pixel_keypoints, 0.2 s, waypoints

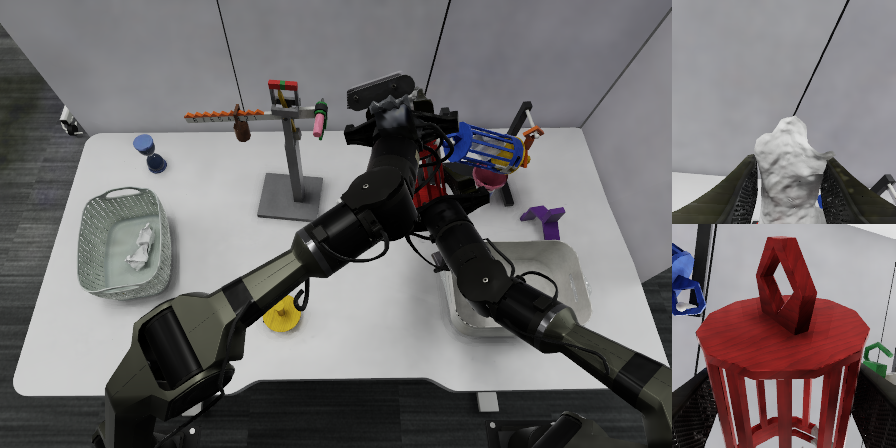R 136 -64 702, -22 -65 73, -94 33 1, 71. L 97 -171 619, 22 -69 69, 94 -5 -34, 35. Camera 857, 0 -46 -89

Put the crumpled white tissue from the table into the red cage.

R617515500601432501571448500 L560401511586323512554330507
